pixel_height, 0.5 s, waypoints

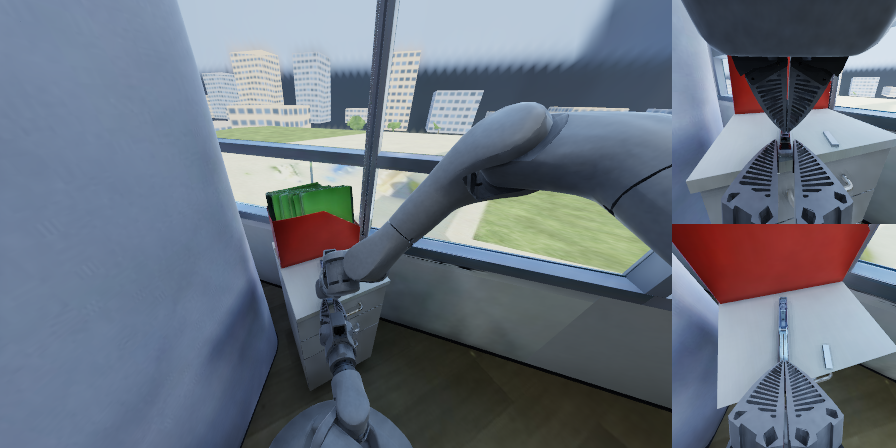R -22 588 462, -10 85 52, 98 0 18, 0. L -20 624 446, -18 20 96, 98 0 18, 26. Base. Camera 637, 0 54 84, 100 -1 0

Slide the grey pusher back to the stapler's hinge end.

R329291043500500500500 L330300013500500500489 B500500500
